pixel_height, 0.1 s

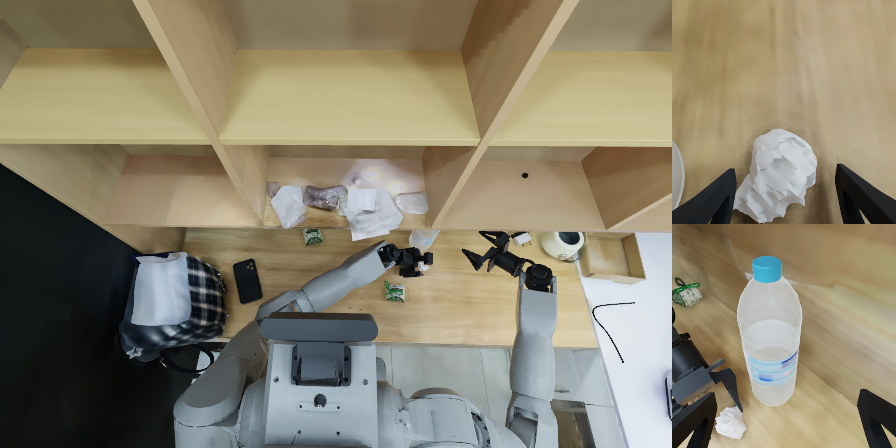R 439 1033 412, -65 34 68, 72 -1 69, 89. L 309 1253 399, 71 71 -2, -10 7 -99, 60. Camera 1280, -1 91 42, 100 1 0

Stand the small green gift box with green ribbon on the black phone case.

R472244242499499500501 L417263056501500498502
